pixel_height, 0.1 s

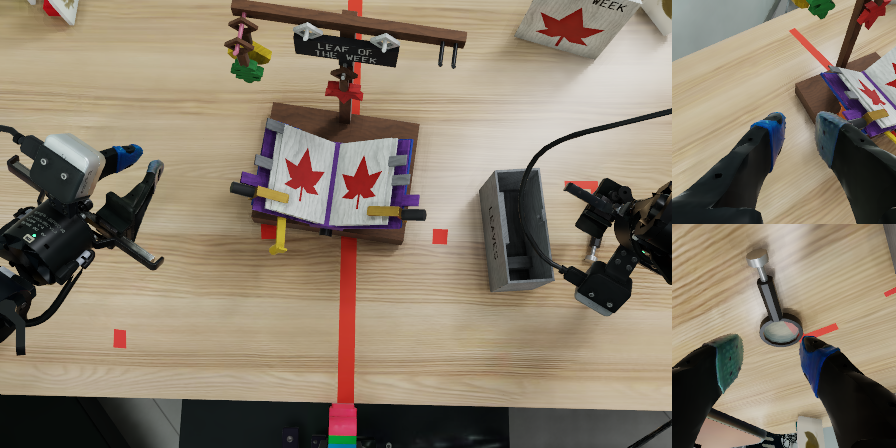R 326 761 164, 11 97 20, -85 -1 52, 34. L -184 607 196, 50 44 74, 83 1 -56, 20. Camera 822, 0 98 22, 100 0 0

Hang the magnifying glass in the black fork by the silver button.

R609229041500499499501 L145160215500500500501
